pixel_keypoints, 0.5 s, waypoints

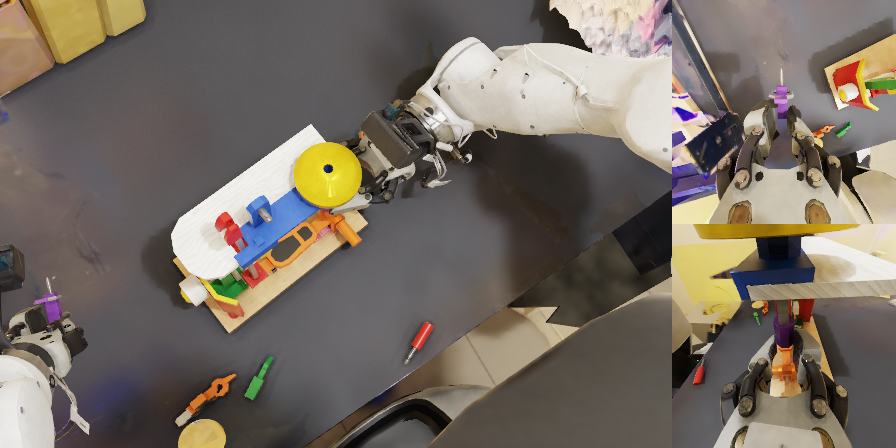R -9 -28 920, -78 62 -7, -62 -76 22, 22. L -317 115 822, -12 -23 96, 97 -24 6, 12. Camera 1001, 0 -27 -96

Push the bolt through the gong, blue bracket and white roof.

R567373487498470488488452482 L190721500230649500212656501
